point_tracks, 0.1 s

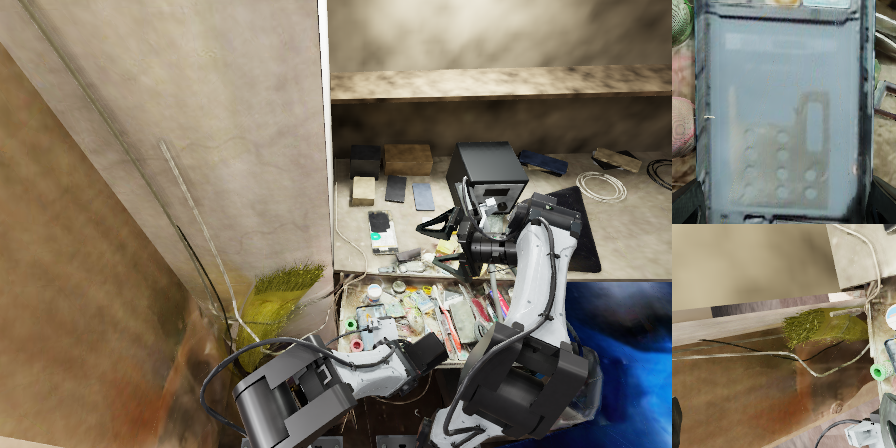R 192 42 668, -75 -1 66, 47 69 55, 98. L 109 319 793, -4 21 98, 99 -15 7, 77. Camera 802, -2 -64 -77
0: (495.8, 248.3, 0.589)
1: (422.2, 224.4, 0.636)
2: (440.6, 263.4, 0.701)
10: (392.1, 368.9, 0.676)
11: (401.8, 354.6, 0.797)
12: (361.9, 361.9, 0.790)

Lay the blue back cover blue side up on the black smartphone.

10: (393.1, 368.5, 0.676)
11: (401.7, 353.7, 0.796)
12: (365.4, 360.5, 0.791)
